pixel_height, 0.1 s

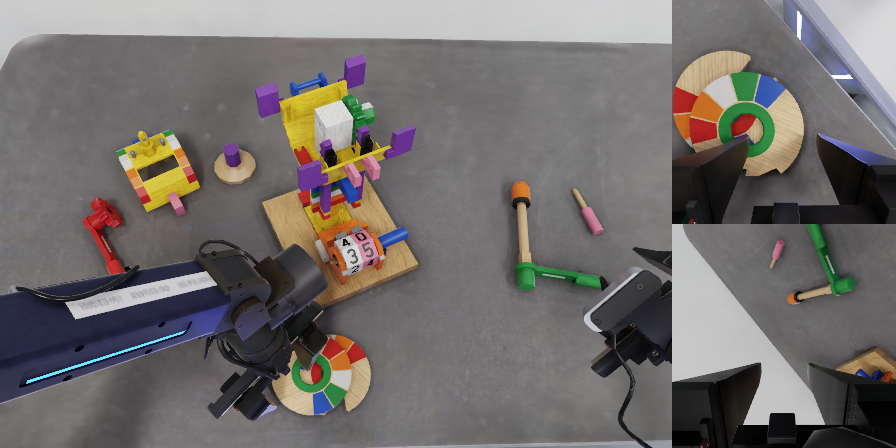R 311 467 225, 0 57 82, -59 66 -46, 41. L -47 666 152, 19 97 -17, -66 0 -75, 57. Camera 700, 2 86 51, 100 -2 0

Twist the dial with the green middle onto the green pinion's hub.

R625270232500500500501 L292389020501500499501
